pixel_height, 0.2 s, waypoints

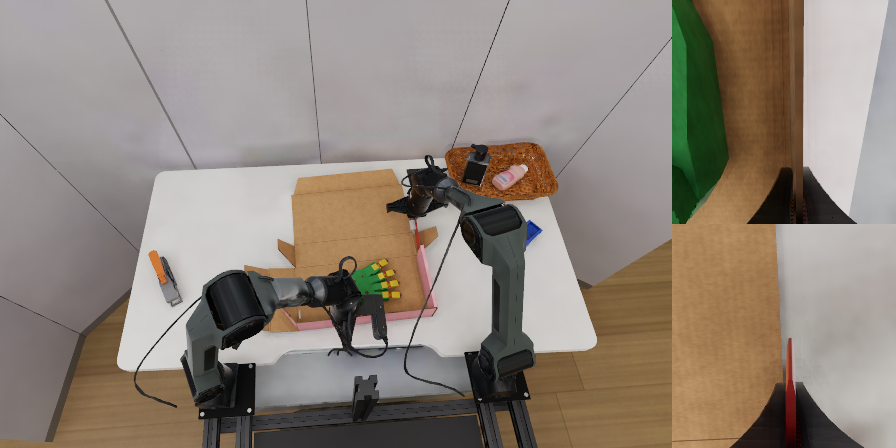R 194 1017 587, -1 99 14, 100 -1 8, 2. L -6 1003 280, -1 100 0, 11 0 -99, 3. Camera 1051, -2 88 48, 100 2 0

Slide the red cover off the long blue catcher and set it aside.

R413217035500499500498 L344323040500503501497
